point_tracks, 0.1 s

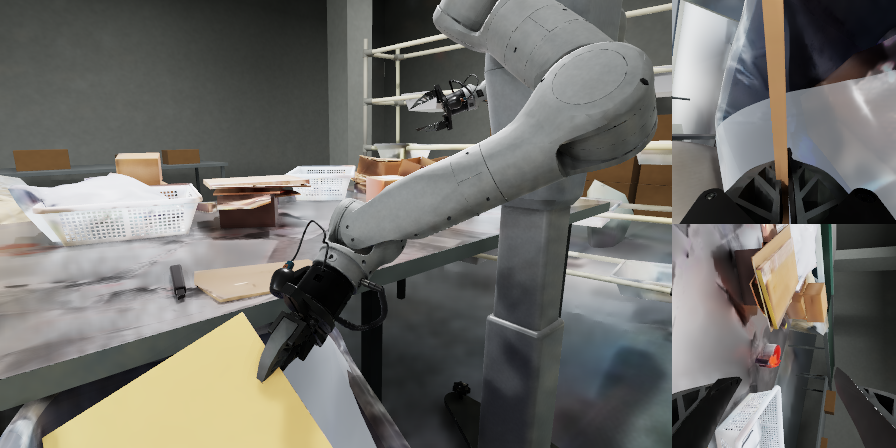R 263 -350 1260, -93 32 21, -35 -92 -15, 71. L -93 188 453, -55 70 -46, 20 64 74, 1. Camera 266, -2 -98 -21
0: (451.0, 104.8, 1.235)
1: (419.7, 131.8, 1.267)
2: (410.9, 105.3, 1.253)
10: (315.4, 302.0, 0.508)
11: (261.0, 384.8, 0.461)
12: (254.8, 378.9, 0.445)

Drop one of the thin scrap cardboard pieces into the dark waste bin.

0: (451.1, 104.8, 1.235)
1: (419.7, 132.0, 1.267)
2: (410.9, 105.2, 1.252)
10: (315.4, 302.0, 0.508)
11: (266.3, 389.9, 0.475)
12: (248.5, 373.0, 0.431)
